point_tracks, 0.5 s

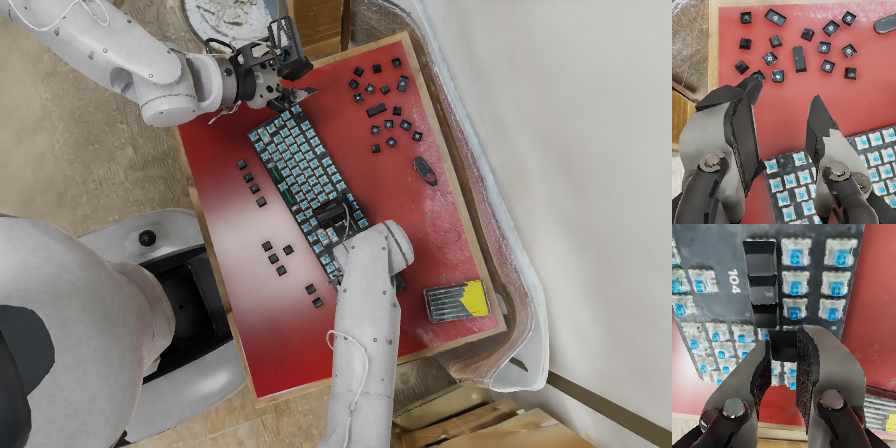R 58 64 998, 1 7 100, 87 -50 3, 13. L -48 -238 875, 79 -18 58, 28 96 -8, 23. Camera 1068, 0 -7 -100
0: (369.9, 257.2, 0.879)
1: (358.7, 262.0, 0.998)
2: (373.7, 253.3, 0.999)
10: (243.6, 84.2, 0.805)
11: (311.1, 94.3, 0.873)
12: (304.0, 70.3, 0.877)

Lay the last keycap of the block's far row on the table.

0: (327.8, 316.0, 0.878)
1: (325.1, 312.1, 0.997)
2: (334.1, 306.8, 0.998)
10: (243.6, 84.2, 0.805)
11: (311.1, 94.2, 0.873)
12: (304.0, 70.4, 0.877)
